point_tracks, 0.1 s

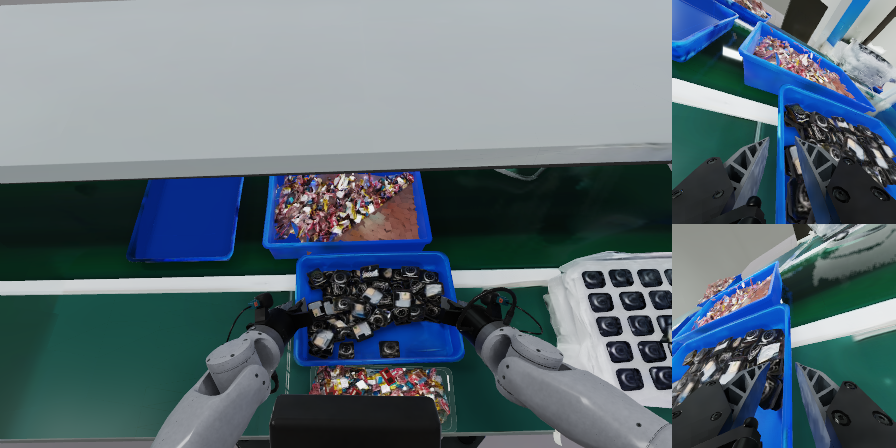R 236 159 990, -27 -29 92, 92 21 34, 29. L -79 167 993, 28 -31 91, 89 -26 -36, 30. Camera 939, -3 -60 -80
0: (482.5, 329.9, 0.880)
1: (440.4, 299.1, 0.982)
2: (460.3, 302.9, 0.999)
10: (274.9, 334.8, 0.884)
11: (308.4, 302.4, 0.984)
12: (287.6, 307.3, 1.003)

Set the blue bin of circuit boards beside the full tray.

0: (484.2, 330.7, 0.878)
1: (442.0, 300.0, 0.980)
2: (462.1, 303.9, 0.997)
10: (273.7, 335.4, 0.882)
11: (307.3, 303.1, 0.982)
12: (286.5, 308.0, 1.000)
